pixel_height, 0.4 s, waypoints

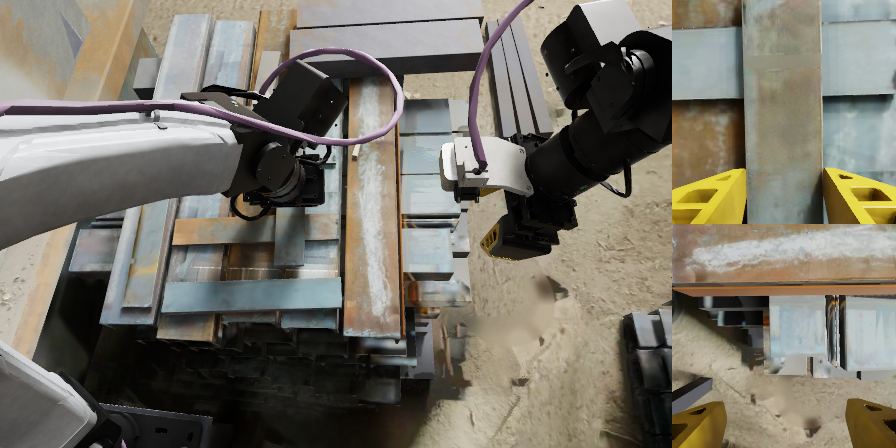R 146 454 213, -41 91 -1, 1 2 100, 61. L -91 528 299, -3 92 39, 100 2 2, 39. Camera 554, -5 91 41, 100 5 0

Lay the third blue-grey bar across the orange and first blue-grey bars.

R488215099500500500501 L290190016499501500461
